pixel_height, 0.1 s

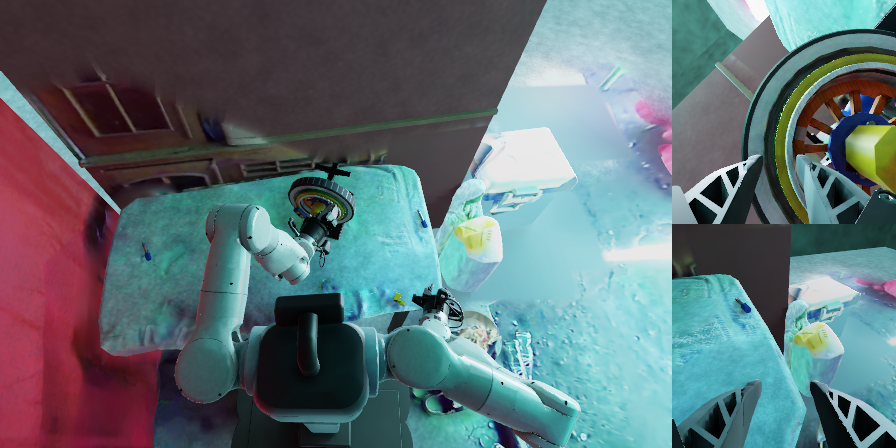R 326 1203 458, 29 52 81, 94 -1 -34, 40. L -12 1092 695, 45 19 87, -70 68 21, 27. Camera 1320, 0 86 50, 100 0 0

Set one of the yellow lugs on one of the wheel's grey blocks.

R438290117500500500499 L330210228500500500501
